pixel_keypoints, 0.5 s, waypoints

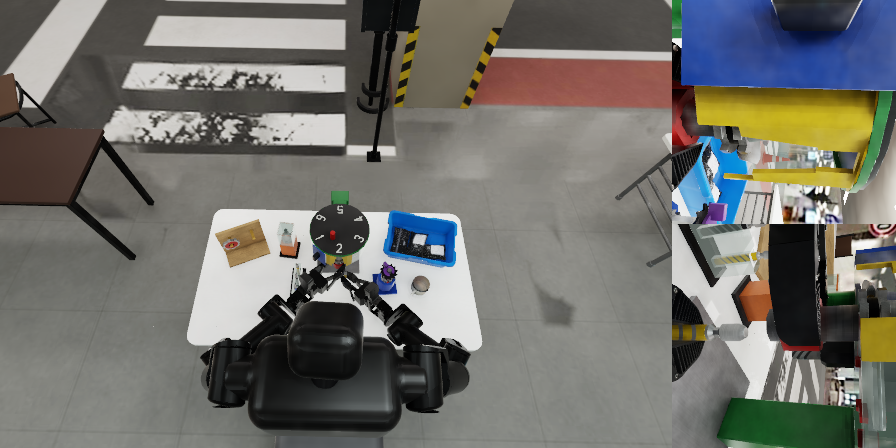R 34 218 1478, -68 -52 52, 73 -58 36, 9. L 14 152 1408, 71 -61 36, 70 61 -37, 41. Camera 1473, 1 -51 -86

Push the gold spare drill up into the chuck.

R543617467522591480526588477 L478592495507572494493553498
